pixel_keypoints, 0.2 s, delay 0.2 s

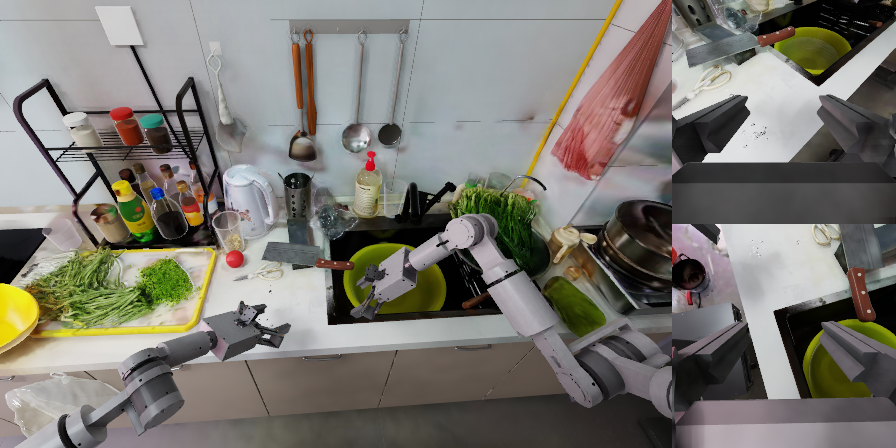R 55 196 832, -52 52 67, 22 -68 70, 74. L -155 241 822, 47 4 88, 78 44 -44, 74. Base. Camera 1016, 1 -72 -70

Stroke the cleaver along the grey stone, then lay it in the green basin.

R550585500 L406657500 B520500504
